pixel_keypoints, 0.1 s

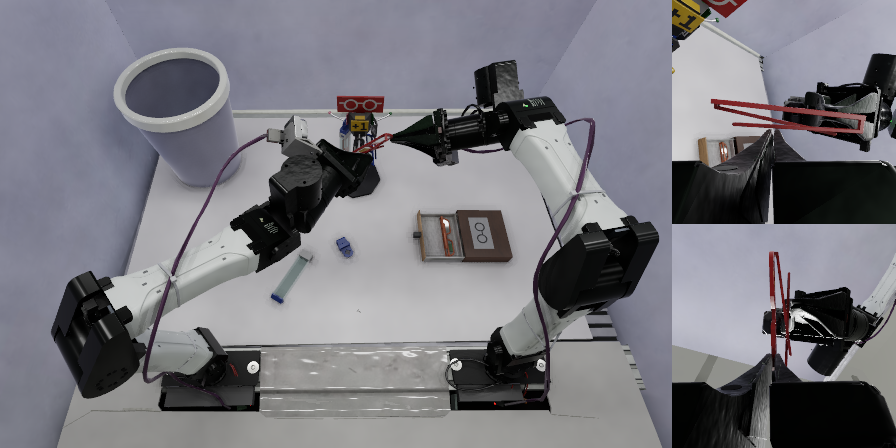R 109 -152 650, -94 11 32, 9 99 -9, 3. L 53 -123 670, 47 -73 49, 50 -24 -83, 2. Camera 851, 0 -49 -87

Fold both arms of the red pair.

R631354500560367500561381500 L497474487534395468522406493
